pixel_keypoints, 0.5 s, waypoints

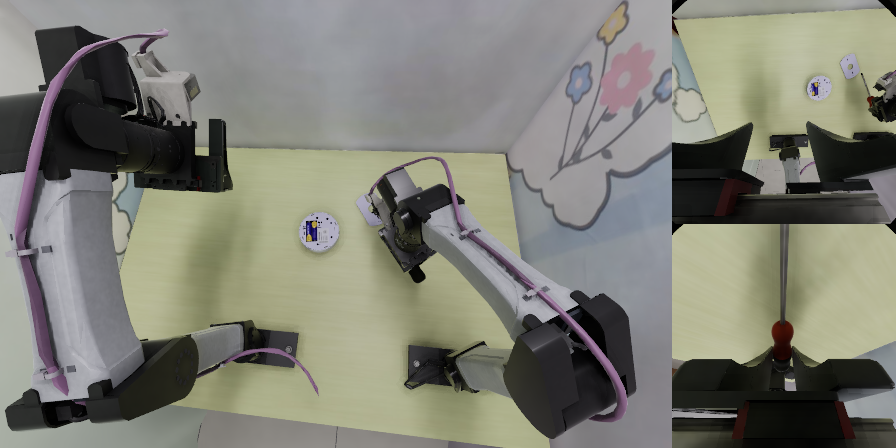R 167 89 658, 5 34 94, 87 -48 12, 30. L -222 -73 482, 11 -14 98, 99 7 -10, 87. Camera 736, -5 -33 -94

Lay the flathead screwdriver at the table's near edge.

R530699402519694424537689415 L314433500
